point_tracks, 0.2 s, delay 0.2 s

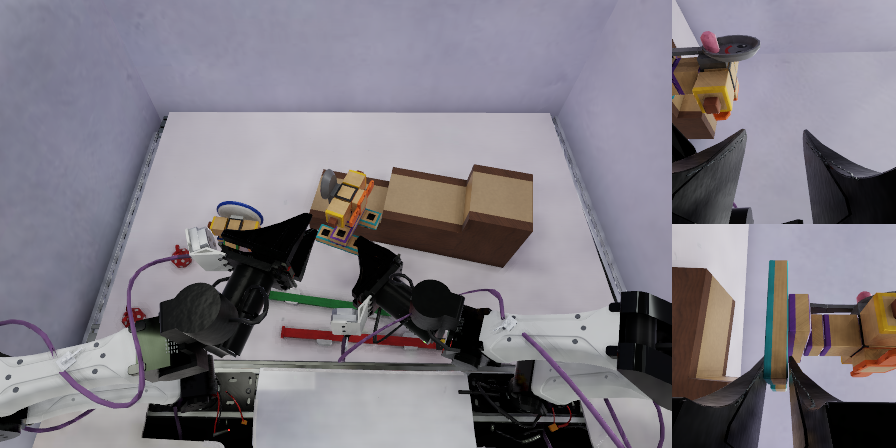R 44 42 725, -73 -53 43, -7 -57 -82, 15. L -48 5 581, 35 -84 42, -9 -47 -88, 45. Camera 836, -2 -51 -86
0: (414.2, 286.9, 0.673)
1: (360.5, 252.3, 0.739)
2: (360.1, 242.1, 0.710)
10: (268.4, 303.4, 0.531)
11: (299.4, 216.5, 0.553)
12: (306.7, 237.4, 0.610)

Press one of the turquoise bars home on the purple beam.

0: (406.6, 285.8, 0.658)
1: (350.4, 247.0, 0.709)
2: (350.5, 241.7, 0.691)
10: (274.1, 308.5, 0.549)
11: (308.3, 226.6, 0.577)
12: (310.6, 246.6, 0.633)
